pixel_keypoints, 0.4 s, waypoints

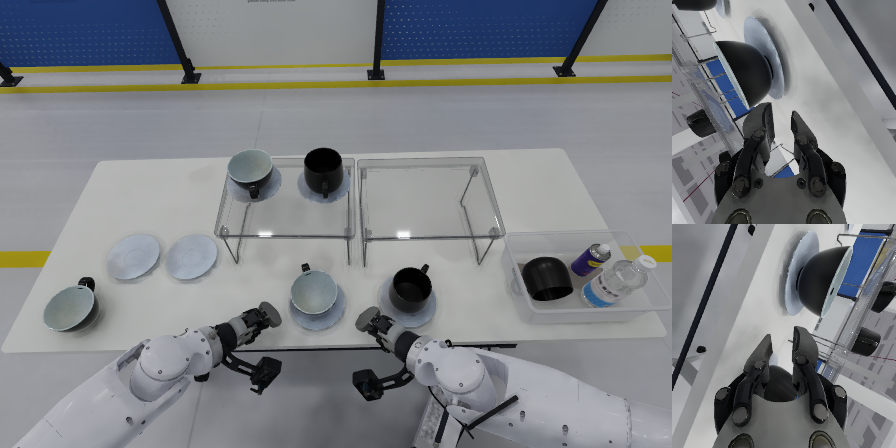R 65 211 746, -58 -16 80, -46 -75 -48, 27. L -140 204 759, 62 -13 78, -49 71 51, 22. Camera 780, -2 -57 -82

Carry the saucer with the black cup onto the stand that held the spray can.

R565672511528648508520632512 L390670500434645498440631502
